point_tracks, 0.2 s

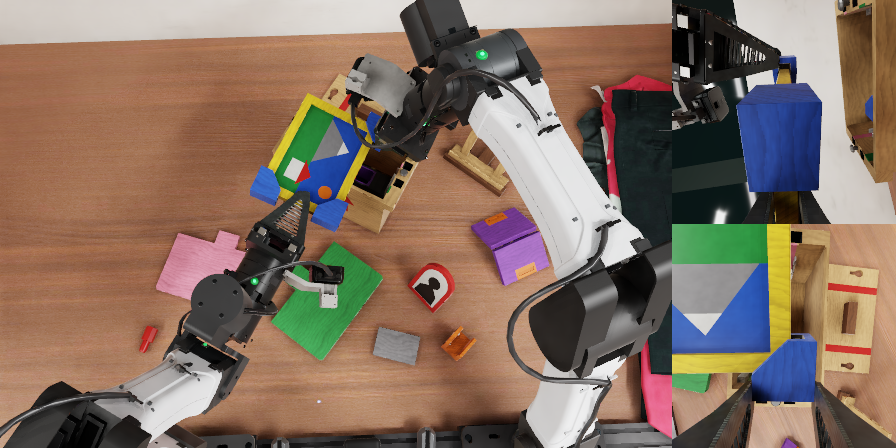R 71 -124 765, -35 11 93, 44 -86 27, 35. L -45 -29 741, 46 -84 28, -15 23 96, 12. Camera 896, 0 -36 -93
0: (433.5, 104.6, 0.653)
1: (379.7, 148.9, 0.757)
2: (396.7, 115.7, 0.772)
10: (255.7, 281.6, 0.708)
11: (300.5, 204.9, 0.756)
12: (302.7, 198.4, 0.726)

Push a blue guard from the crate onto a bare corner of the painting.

0: (432.0, 106.8, 0.653)
1: (383.6, 140.6, 0.762)
2: (389.7, 128.5, 0.767)
10: (256.5, 281.3, 0.709)
11: (302.5, 204.2, 0.752)
12: (304.0, 200.1, 0.733)
